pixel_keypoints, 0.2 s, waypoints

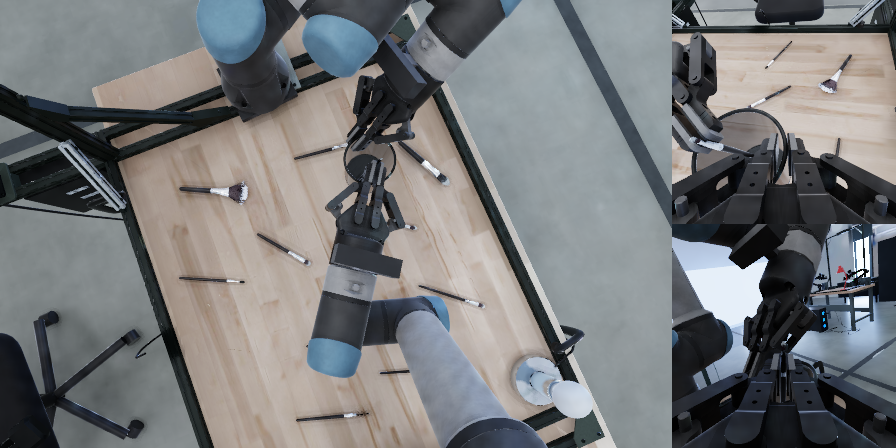R 61 -79 574, 23 -96 17, 95 26 16, 6. L 38 -142 603, -55 53 64, -53 -82 22, 9. Camera 804, 0 -12 -99

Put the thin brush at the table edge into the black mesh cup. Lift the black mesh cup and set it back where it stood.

R522535497533422497545428496 L572289499520366498527380501
